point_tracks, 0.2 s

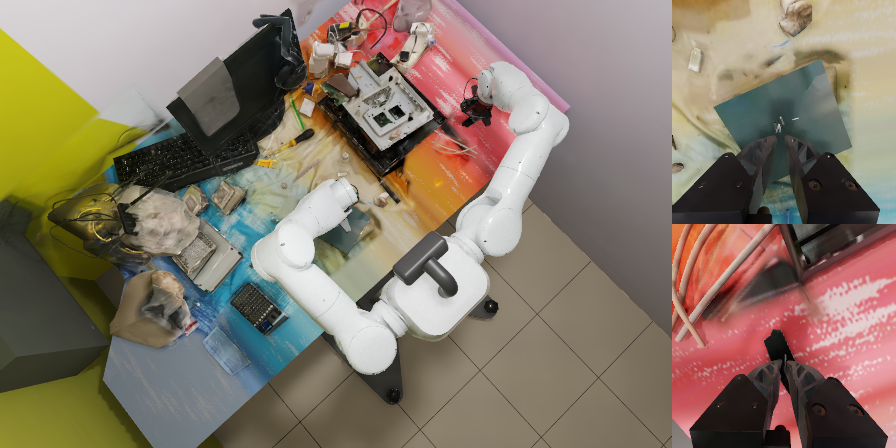R 496 -383 1582, 1 21 98, -25 -95 20, 9. L 0 -20 1462, 1 20 98, 53 83 -18, 10. Camera 1494, -1 -20 -98
0: (485.7, 100.8, 1.465)
1: (476.1, 120.5, 1.579)
2: (473.6, 113.2, 1.585)
10: (335.6, 209.3, 1.345)
11: (338.4, 221.7, 1.460)
12: (333.5, 214.1, 1.465)

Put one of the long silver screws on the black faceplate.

0: (485.1, 101.2, 1.468)
1: (475.6, 121.0, 1.582)
2: (473.0, 113.5, 1.588)
10: (335.6, 209.3, 1.345)
11: (338.4, 221.7, 1.460)
12: (333.6, 214.1, 1.465)
